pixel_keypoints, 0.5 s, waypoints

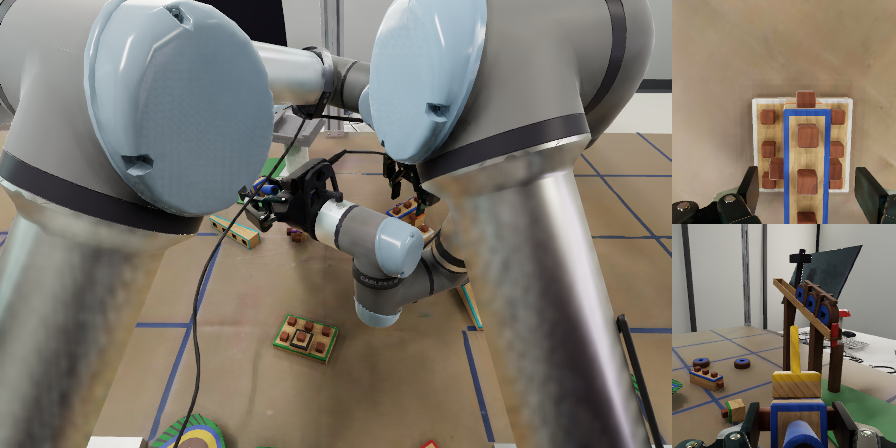R -146 -64 687, -78 -33 53, 62 -55 56, 53. L 151 -42 796, 0 74 67, 62 53 -58, 68. Camera 587, -1 -75 -67

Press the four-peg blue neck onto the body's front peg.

R468478499413454516427440483 L573387493580476495552448491
